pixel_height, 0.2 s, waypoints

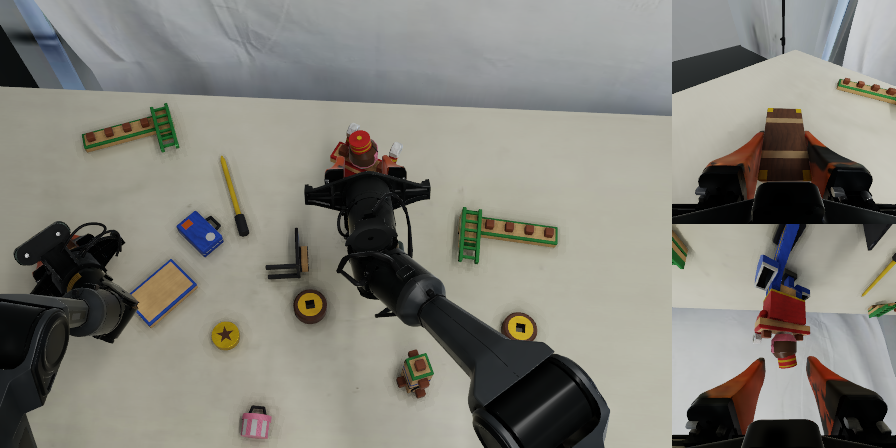R 40 794 499, -2 49 87, -100 1 -3, 56. L -430 942 435, -59 51 62, 73 1 68, 48. Camera 989, 0 89 46, 100 0 0

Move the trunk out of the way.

R363168193500500500501 L059251051501499500456
